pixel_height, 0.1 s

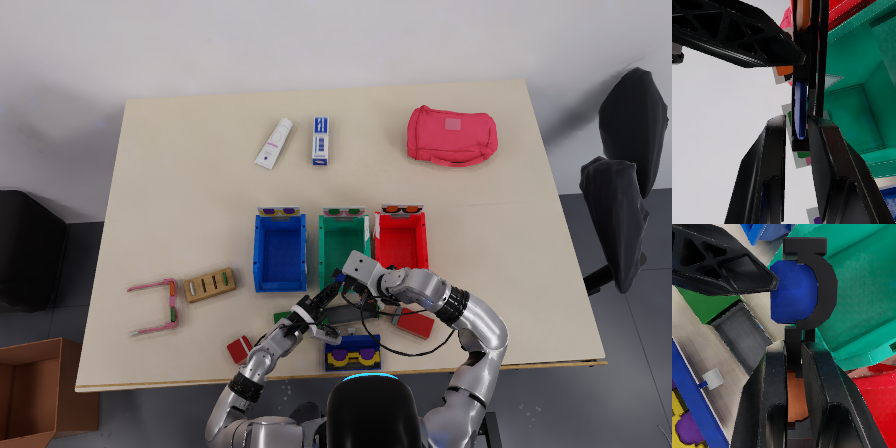R 45 920 264, -52 83 22, 45 4 89, 9. L 0 917 265, 69 10 72, -24 97 9, 12. Camera 1035, 0 91 41, 100 0 0

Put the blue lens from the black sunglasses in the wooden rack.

R357287115500500500491 L339283115499499500501
